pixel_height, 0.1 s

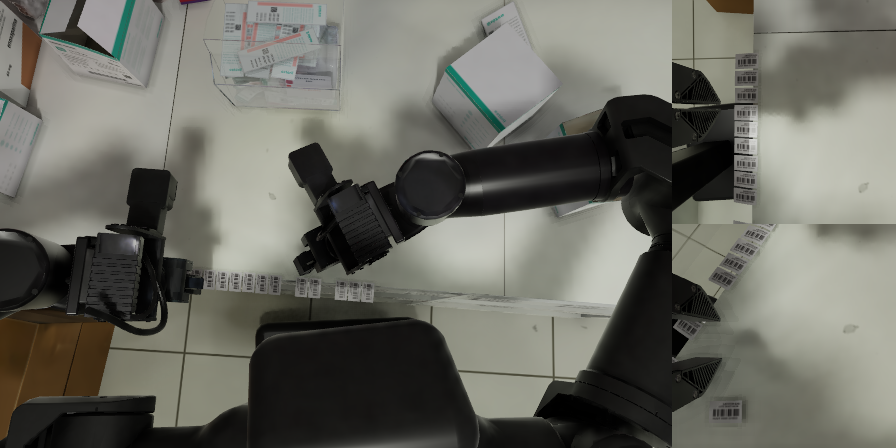R -32 813 86, -23 97 -9, 86 24 44, 33. L -225 760 42, 0 100 0, 100 0 -7, 3. Camera 849, 0 98 18, 100 0 0

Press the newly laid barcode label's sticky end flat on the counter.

R350244027511494474501 L188285090500500500499
